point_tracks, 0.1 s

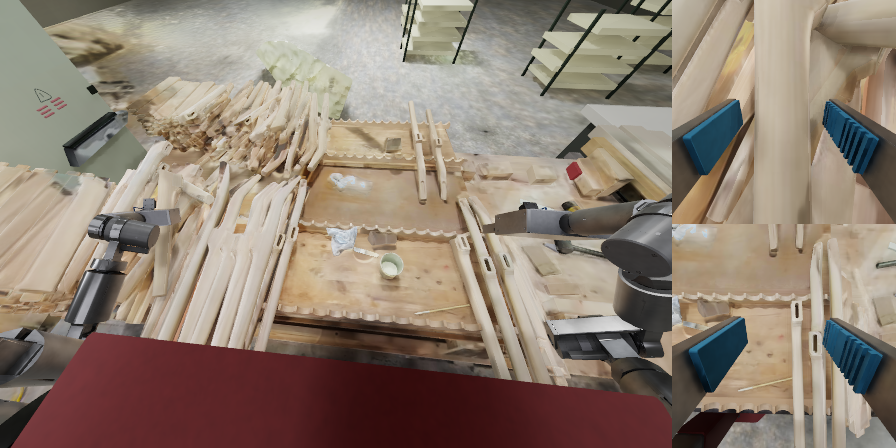R 417 16 541, 4 10 99, 100 8 -5, 61. L -576 -32 720, -33 -13 94, 94 -10 32, 66. Base. Head 6 54. Camera 736, 0 -58 -81
0: (546.3, 226.0, 0.421)
1: (485.4, 228.9, 0.543)
2: (518.6, 231.5, 0.538)
10: (145.9, 218.2, 0.607)
11: (179.0, 213.4, 0.733)
12: (148.1, 215.8, 0.706)
base: (0.000, 0.000, 0.000)
head: (0.099, 0.948)

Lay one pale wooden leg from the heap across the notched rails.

0: (546.3, 226.0, 0.421)
1: (485.5, 228.9, 0.543)
2: (518.3, 231.5, 0.539)
10: (146.4, 219.0, 0.610)
11: (172.0, 214.8, 0.729)
12: (156.3, 216.0, 0.715)
